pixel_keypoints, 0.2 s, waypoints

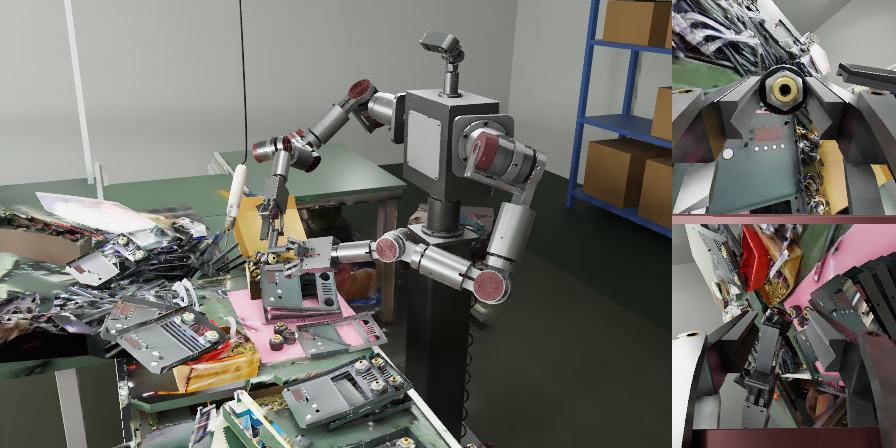R -186 50 1840, -9 82 -56, 30 56 78, 43. L -173 95 1791, -86 10 51, 10 -93 35, 36. Camera 880, 0 -94 -34

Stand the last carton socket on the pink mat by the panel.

R437473503430520506435535504 L471548495435552493434563500
